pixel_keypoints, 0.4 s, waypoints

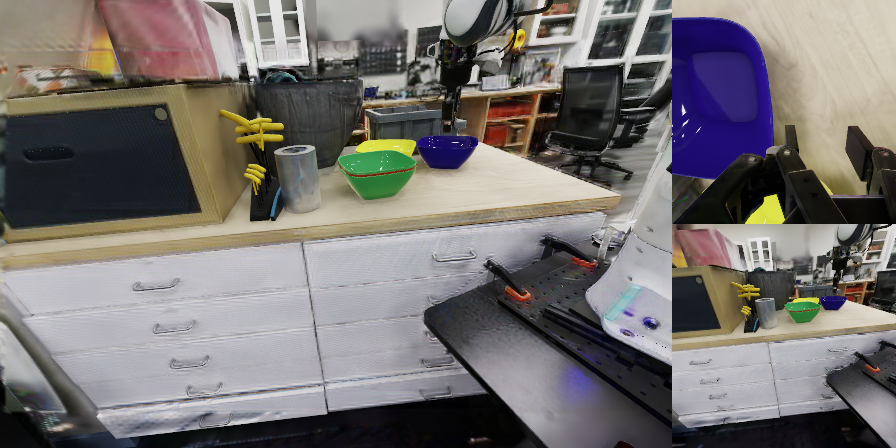R 327 -286 786, 16 73 66, -46 65 -61, 40. Camera 308, -8 -88 -47

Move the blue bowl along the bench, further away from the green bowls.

R614293556611350549609361557
